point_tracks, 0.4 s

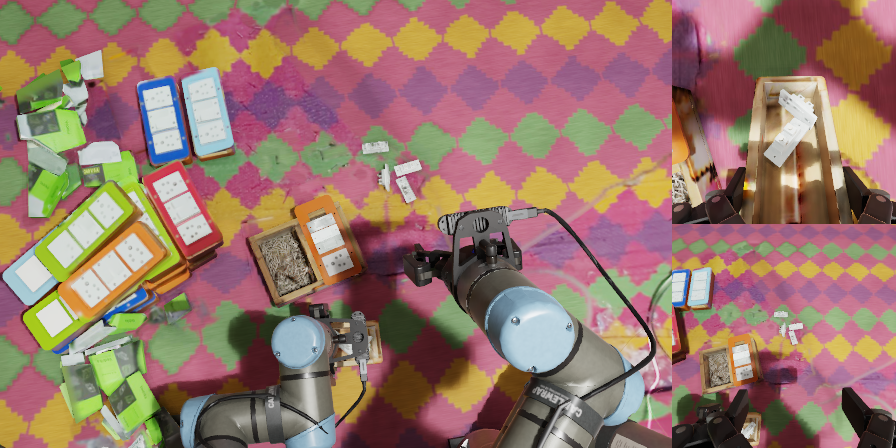R 162 30 902, -8 -26 96, 99 -16 4, 87. L -13 233 1200, 16 22 96, 10 97 -24, 86. Camera 1315, 0 -23 -97
0: (473.2, 273.2, 0.786)
1: (412.1, 250.8, 0.899)
2: (485.1, 238.9, 0.904)
10: (317.5, 343.4, 1.084)
11: (332.0, 373.7, 1.187)
12: (326.7, 318.0, 1.212)

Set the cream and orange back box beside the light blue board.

10: (325.7, 343.8, 1.060)
11: (317.4, 366.4, 1.167)
12: (312.7, 331.1, 1.182)
